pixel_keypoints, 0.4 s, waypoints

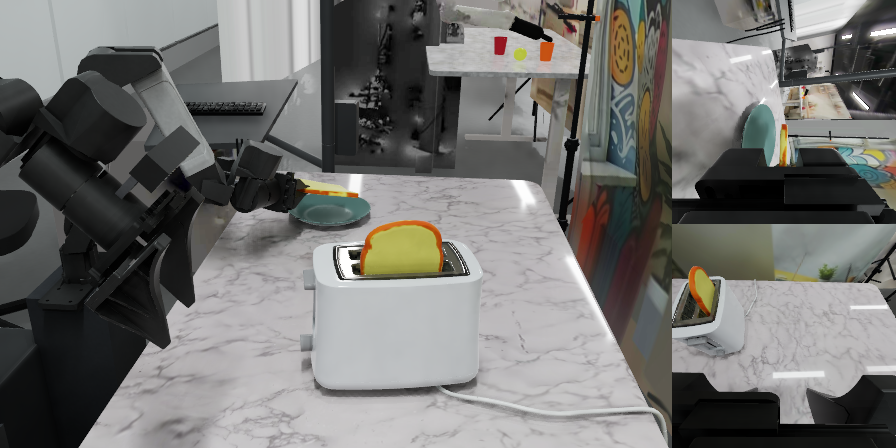R -166 93 668, 71 67 21, -11 40 -91, 74. L -63 -69 1335, 30 -17 94, 18 -96 -23, 8. Camera 561, 0 -92 -40

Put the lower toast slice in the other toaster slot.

R243519500351603500320677500 L443443417483423413478436416
